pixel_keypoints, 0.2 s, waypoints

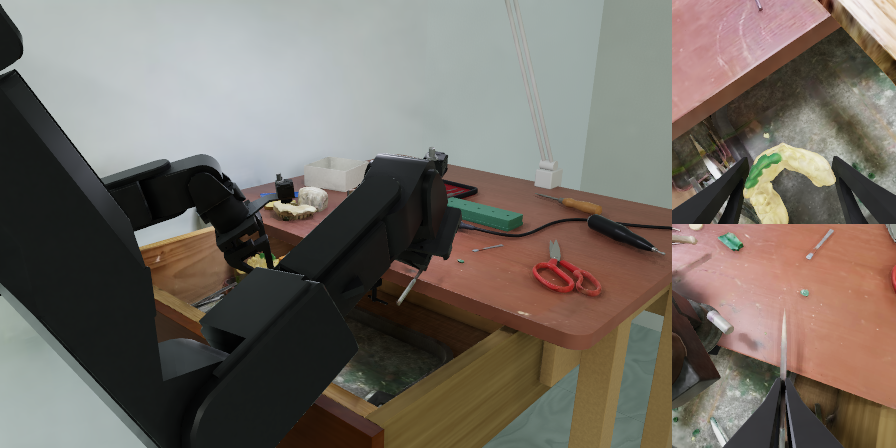R 112 49 830, 24 55 80, 90 18 -39, 4. L -109 65 996, 49 76 42, 21 37 -91, 68. Camera 352, 0 -95 -33

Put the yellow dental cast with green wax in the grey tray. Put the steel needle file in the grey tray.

R546517472547590475563591482 L391521523429623537426603500
